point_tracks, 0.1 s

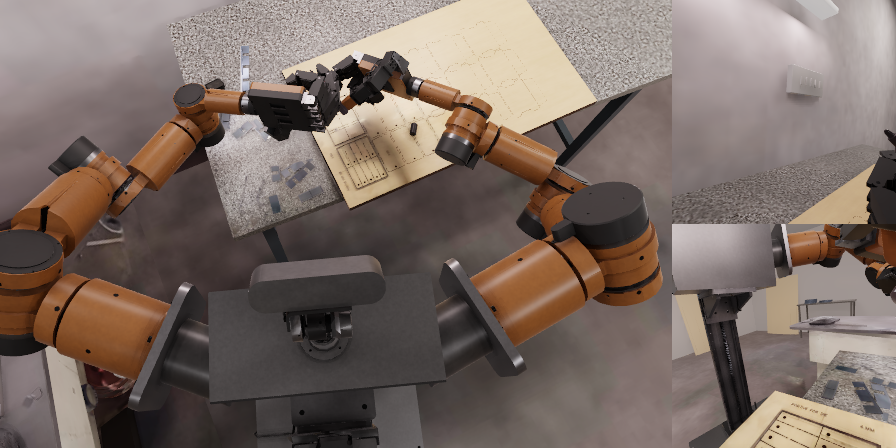R 11 -286 1224, -62 77 -16, 48 21 -85, 57, tips -96 -73 150, -109 -131 154, -83 -148 152, -37 -90 44, -19 -109 35. L -22 -326 1178, 38 -79 49, 69 -11 -72, 17, tips -97 81 142, -87 102 143, -57 109 137, -37 91 42, -19 109 34. Camera 1264, -1 -31 -95
0: (371.1, 67.0, 1.243)
1: (332.8, 103.4, 1.256)
2: (348.7, 103.7, 1.191)
3: (-0.096, -0.073, 0.150)
4: (-0.109, -0.131, 0.154)
5: (-0.083, -0.148, 0.152)
6: (-0.037, -0.090, 0.044)
7: (-0.019, -0.109, 0.035)
10: (305.0, 117.2, 1.120)
11: (331.9, 78.5, 1.165)
12: (321.0, 83.5, 1.191)
13: (-0.097, 0.081, 0.142)
14: (-0.087, 0.102, 0.143)
15: (-0.057, 0.109, 0.137)
16: (-0.037, 0.091, 0.042)
17: (-0.019, 0.109, 0.034)

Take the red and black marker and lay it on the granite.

0: (381.5, 54.9, 1.244)
1: (343.5, 91.7, 1.256)
2: (359.7, 91.1, 1.192)
6: (-0.037, -0.090, 0.043)
10: (304.9, 117.2, 1.120)
11: (331.7, 78.6, 1.165)
12: (321.1, 83.4, 1.191)
13: (-0.097, 0.080, 0.143)
14: (-0.087, 0.102, 0.144)
16: (-0.037, 0.091, 0.043)
